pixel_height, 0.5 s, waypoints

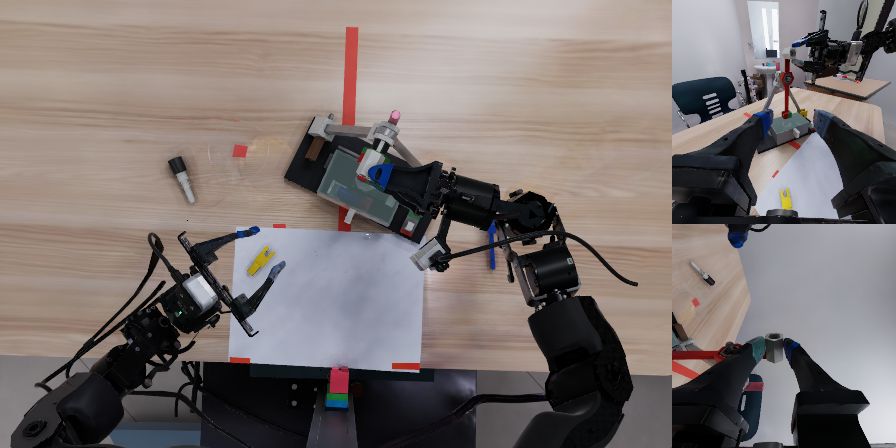R 47 956 128, -96 0 27, 0 -100 0, 22. L -90 1022 39, 80 -11 59, 60 2 -80, 50. Camera 1209, 0 100 7, 100 0 0

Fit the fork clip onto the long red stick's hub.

R372175253500500500478 L231289031460478545498
